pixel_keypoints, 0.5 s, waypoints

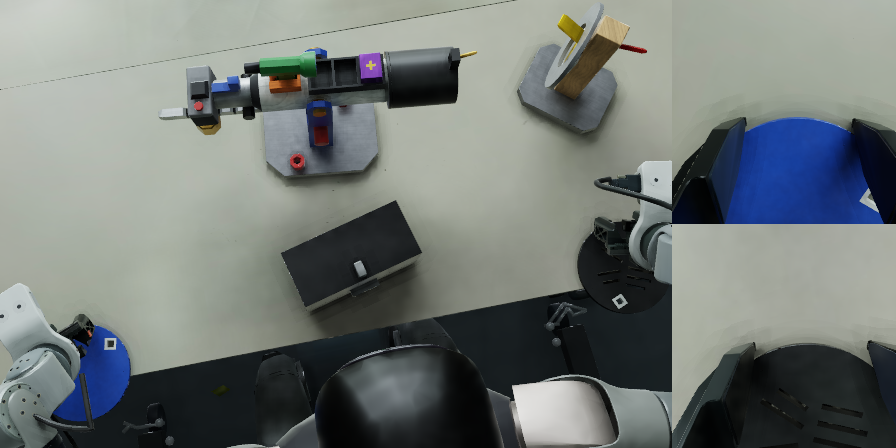R 361 1 940, 0 -22 98, 100 0 0, 62. L -335 133 913, -22 -16 96, 85 -51 11, 59. Camera 933, 0 -20 -98

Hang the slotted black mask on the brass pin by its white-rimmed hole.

R834517479761484481823486482 L198698471248620475185676475
